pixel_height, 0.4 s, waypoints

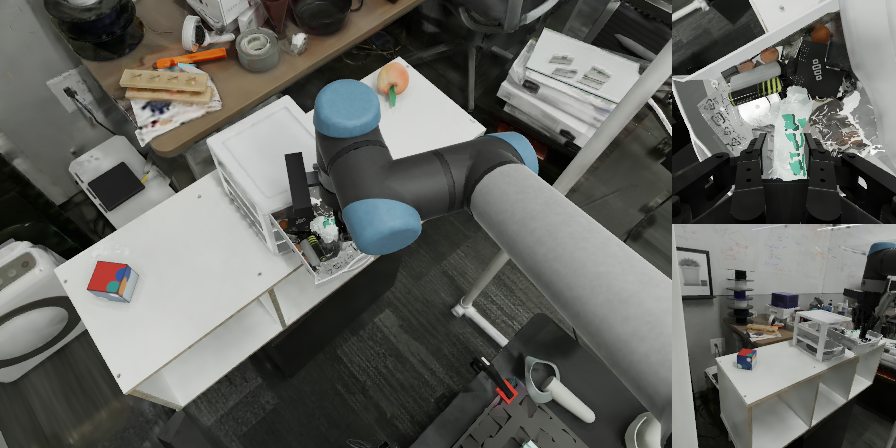R 11 693 356, 0 100 0, -19 -1 98, 32. Camera 844, 0 89 46, 100 0 0

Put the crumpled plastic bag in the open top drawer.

R343224147499500499520
